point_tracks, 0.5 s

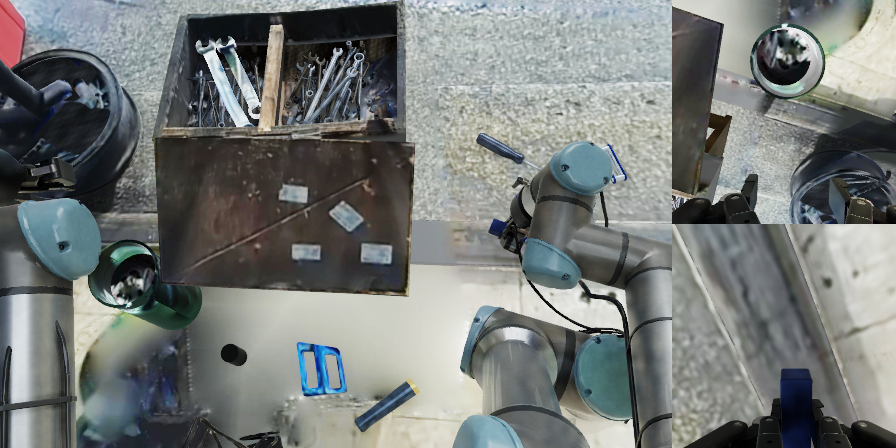R 324 13 1035, -3 29 96, -44 86 -27, 24. L -411 -51 785, 4 3 100, -97 24 3, 61. Camera 1064, -13 -36 -93
0: (532.3, 210.8, 0.920)
1: (512.8, 220.7, 1.041)
2: (504.4, 241.1, 1.029)
10: (-9.2, 178.5, 0.665)
11: (19.9, 194.9, 0.787)
12: (74.3, 181.1, 0.784)

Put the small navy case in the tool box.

0: (509.7, 130.7, 0.812)
1: (489.0, 159.0, 0.929)
2: (483.2, 168.3, 0.924)
10: (-9.3, 178.5, 0.665)
11: (19.5, 194.9, 0.787)
12: (74.6, 181.0, 0.784)
